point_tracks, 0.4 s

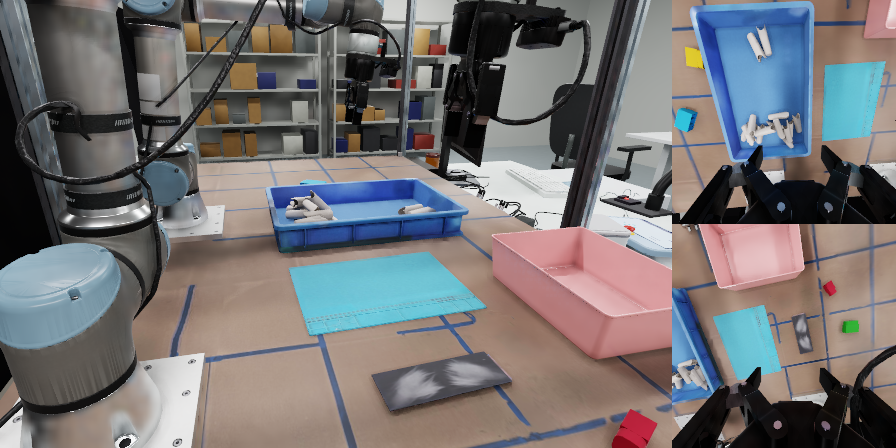R 175 -114 547, -8 92 37, 1 38 -93, 87. L 43 -265 1033, -13 94 31, 18 32 -93, 88. Camera 448, 1 -93 -37
0: (477.5, 51.4, 0.503)
1: (448.6, 137.5, 0.597)
2: (472.1, 151.4, 0.498)
10: (358.6, 77.3, 0.996)
11: (356.8, 126.7, 0.983)
12: (348.0, 123.3, 1.083)

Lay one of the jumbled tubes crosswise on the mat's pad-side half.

0: (571.6, 44.5, 0.350)
1: (512.8, 161.5, 0.445)
2: (565.2, 188.4, 0.346)
